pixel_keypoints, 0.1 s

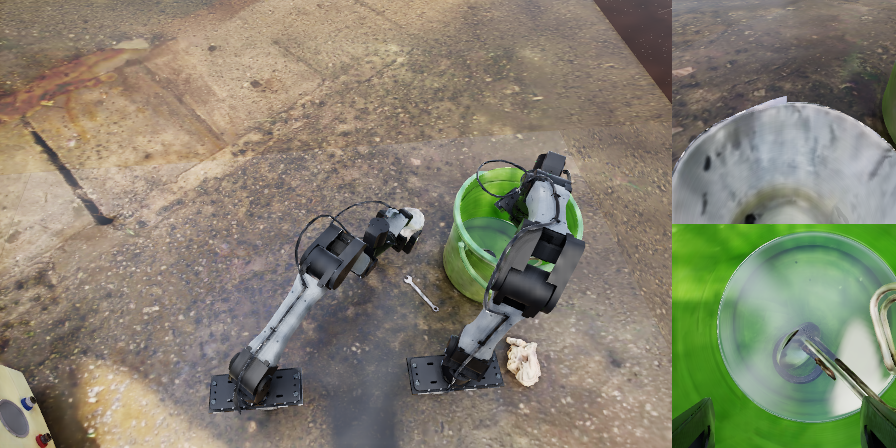R 458 -10 1019, 17 25 95, 58 75 -30, 71. L 218 -2 1243, 69 -44 58, 70 60 -38, 98. Camera 1161, -2 -51 -86

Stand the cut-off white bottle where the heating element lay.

R694467473669466477696510472 L547526507586519507554483511
